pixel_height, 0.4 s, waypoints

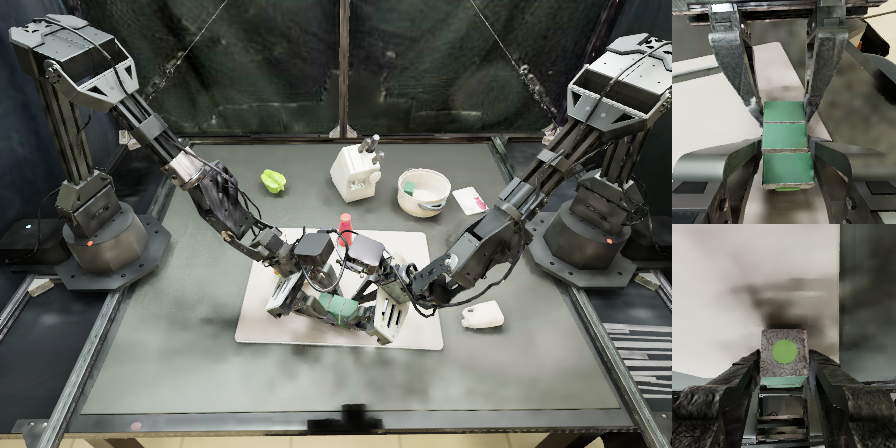R 27 589 387, -66 72 21, -31 -1 -95, 36. L 0 595 397, 72 64 -28, -36 0 -93, 36. Camera 626, 0 70 72, 100 0 0

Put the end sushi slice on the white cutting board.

R370308062500500499464 L336308031500500500464
